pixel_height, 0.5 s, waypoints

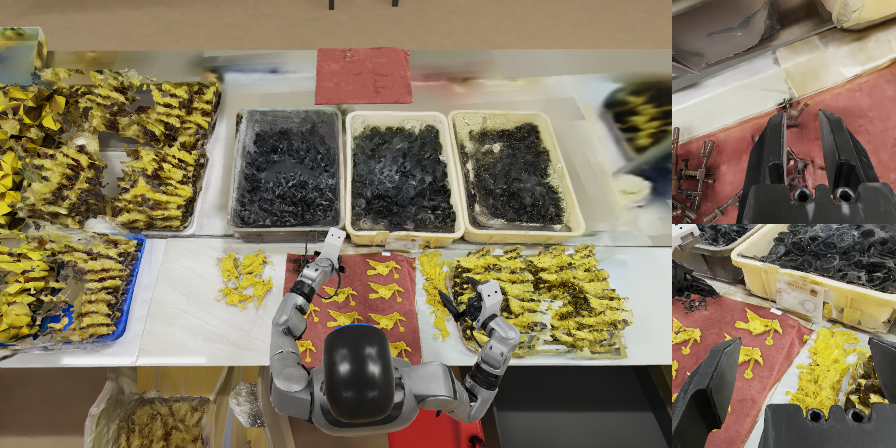R 295 957 365, -46 30 84, 89 8 46, 84. L -12 1117 526, 22 76 62, 95 -1 -33, 21. Camera 1148, -1 87 50, 100 1 0

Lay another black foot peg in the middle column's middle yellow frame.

R455286191 L334258013497497502499
